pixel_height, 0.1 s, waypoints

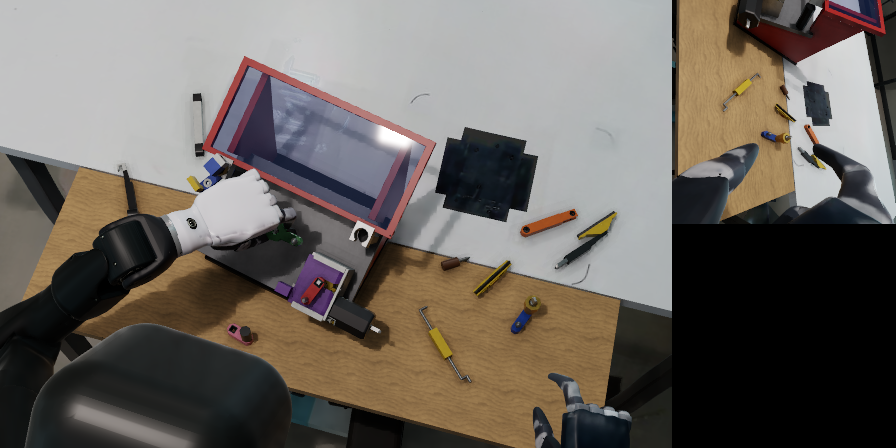R 248 1096 275, -27 60 75, 27 -70 66, 41, tips 2 85 169, 1 144 182, -12 97 120, -32 101 120, -51 103 119. L -80 1153 514, 29 93 24, 85 -36 38, 24, tips -13 108 156, -13 158 161, 5 116 106, 20 117 104, 41 119 105. Camera 1315, 0 91 41, 100 0 0

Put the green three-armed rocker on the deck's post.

R545396218502499500499t499499500i500501500 L276231157500500500476t500500500
